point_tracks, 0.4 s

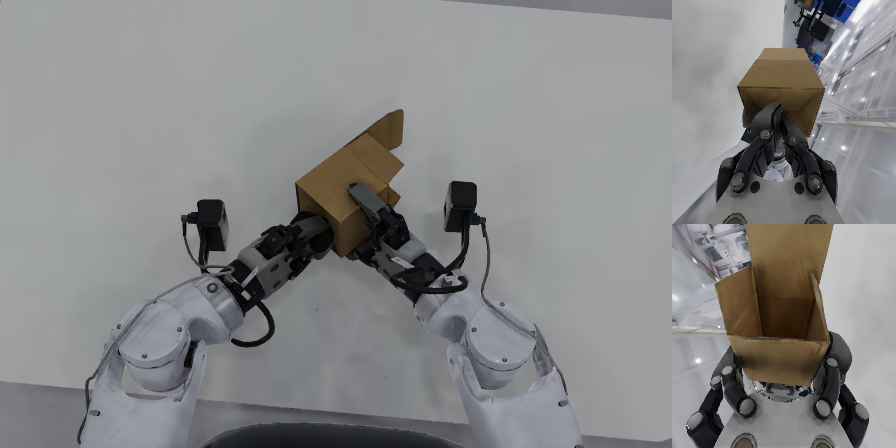R 17 -22 1081, -67 -66 35, -2 49 87, 92. L -18 0 1073, 73 -58 36, -3 -55 -84, 0. Camera 1211, 0 -16 -99
0: (418.6, 272.1, 1.039)
1: (351.8, 181.8, 1.033)
2: (348.7, 228.4, 1.130)
10: (245.2, 283.4, 1.030)
11: (320.6, 219.4, 1.064)
12: (321.3, 228.4, 1.081)

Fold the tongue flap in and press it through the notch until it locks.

0: (419.4, 271.4, 1.039)
1: (352.3, 189.7, 1.050)
2: (350.0, 219.9, 1.113)
10: (205.7, 318.8, 1.006)
11: (284.5, 252.4, 1.040)
12: (285.8, 261.1, 1.057)
